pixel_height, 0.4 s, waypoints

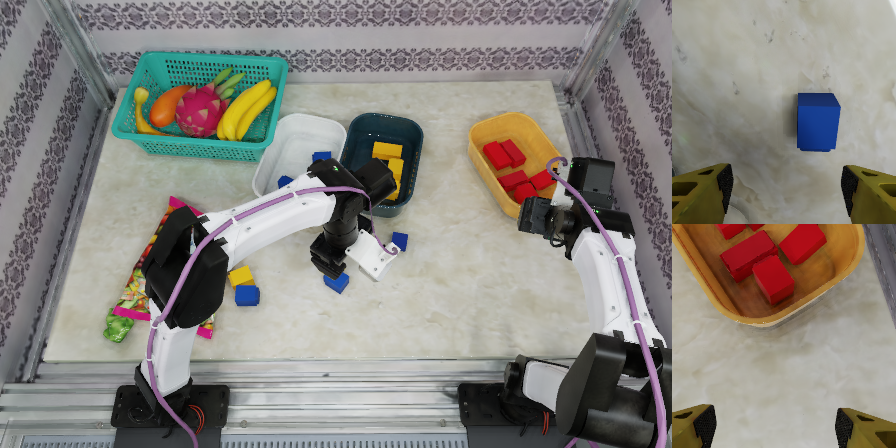R 377 812 467, 13 83 54, 97 0 -24, 59. L 5 856 418, 6 100 3, -58 6 -81, 57. Camera 953, -1 87 49, 100 1 0

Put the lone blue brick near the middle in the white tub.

R549220141500500500501 L336267078496499508501
